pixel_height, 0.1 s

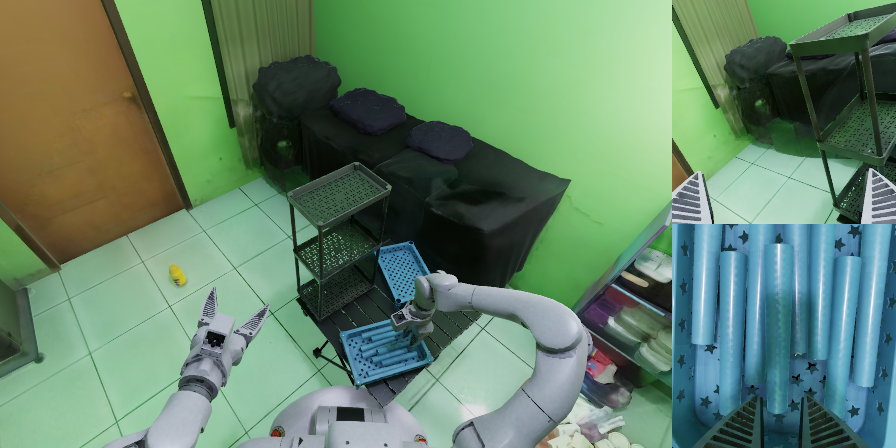R 282 1132 541, -1 100 1, -35 -1 94, 29. L -208 701 428, 6 34 94, 95 27 -16, 119. Camera 1187, 2 72 70, 100 -2 0

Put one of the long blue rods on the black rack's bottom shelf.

R409342041499501499501
